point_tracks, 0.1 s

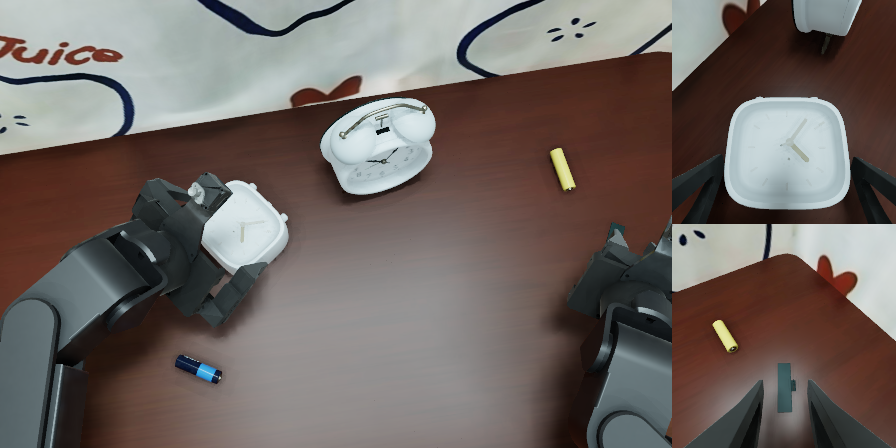R 302 23 703, 31 -56 77, 93 36 -11, 34. L -117 13 729, 48 -23 85, 70 69 -20, 99. Camera 739, 0 -30 -96
0: (634.1, 325.6, 0.610)
1: (605.6, 237.3, 0.706)
2: (657.0, 256.7, 0.700)
10: (144.7, 269.0, 0.627)
11: (263.3, 275.8, 0.717)
12: (188.9, 198.2, 0.741)

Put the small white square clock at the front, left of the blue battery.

0: (633.9, 325.7, 0.610)
1: (604.7, 237.3, 0.706)
2: (657.4, 257.1, 0.700)
10: (158.0, 262.2, 0.641)
11: (273.0, 270.7, 0.730)
12: (199.3, 194.5, 0.756)
